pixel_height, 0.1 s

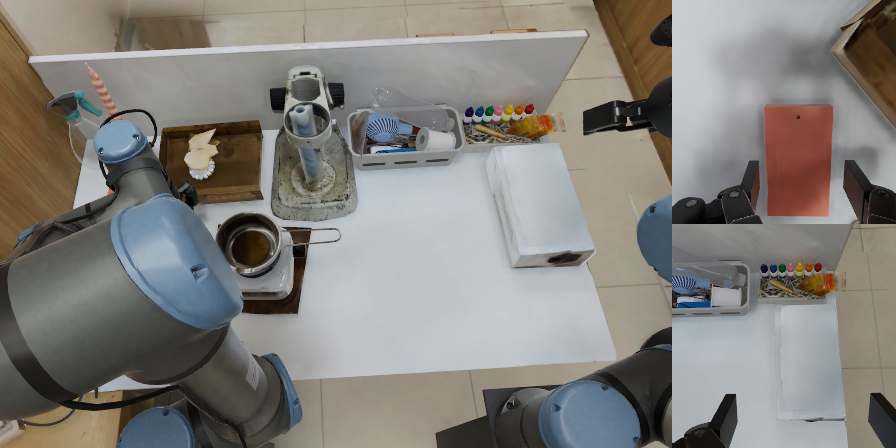R 387 554 423, -4 89 44, 100 2 5, 87. L -340 924 448, 0 100 0, 61 0 79, 59. Camera 954, -1 90 44, 100 1 0

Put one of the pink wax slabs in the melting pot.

L180230025500500500506
